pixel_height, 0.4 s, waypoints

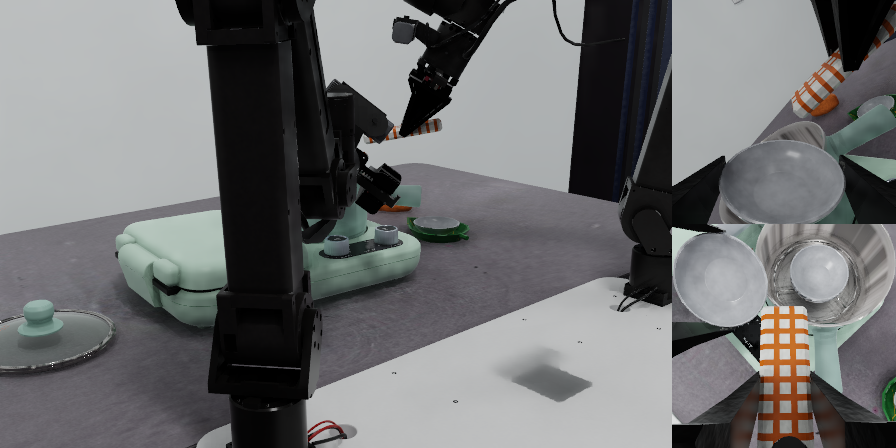R 97 143 989, -48 88 5, 11 0 99, 33. L 9 171 942, 12 3 99, 81 58 -11, 78. Camera 361, 0 27 96, 100 0 0

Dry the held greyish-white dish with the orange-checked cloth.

R407126219500500500487 L344152192500500499488
